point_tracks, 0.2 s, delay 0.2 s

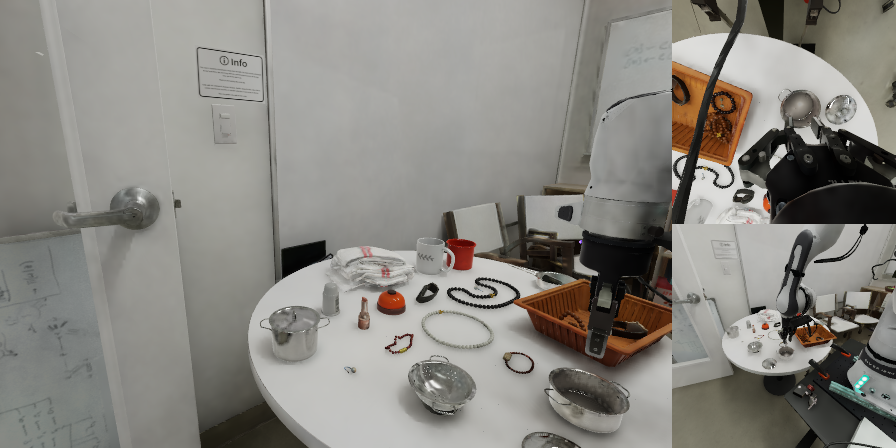R 383 173 499, -1 98 22, -64 17 -75, 33. Camera 403, 1 -97 -25
0: (610.8, 264.4, 0.472)
1: (596.6, 334.3, 0.518)
2: (594.2, 349.5, 0.479)

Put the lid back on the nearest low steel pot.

0: (598.2, 299.3, 0.425)
1: (582.8, 371.0, 0.474)
2: (578.5, 391.9, 0.435)
